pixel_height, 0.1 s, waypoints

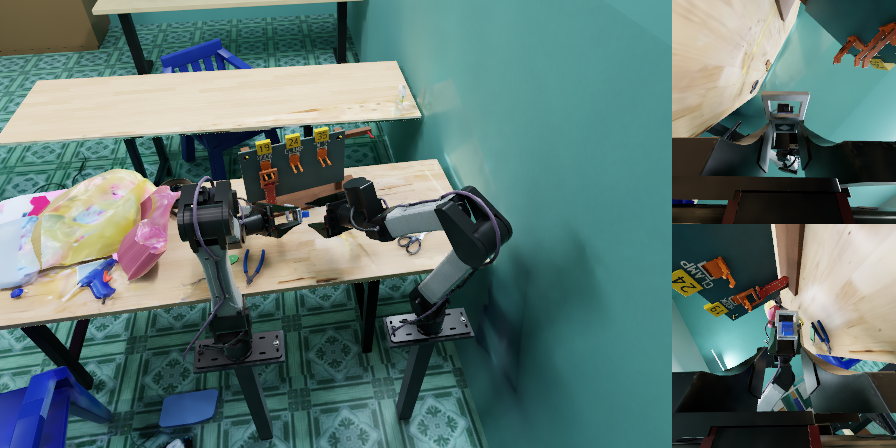R -63 820 831, -63 45 63, 11 86 -50, 53. L -115 848 852, 80 23 56, -12 -84 52, 38. Camera 974, 0 72 70, 100 0 0

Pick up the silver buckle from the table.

R315215147499503498499 L294216125500500500486
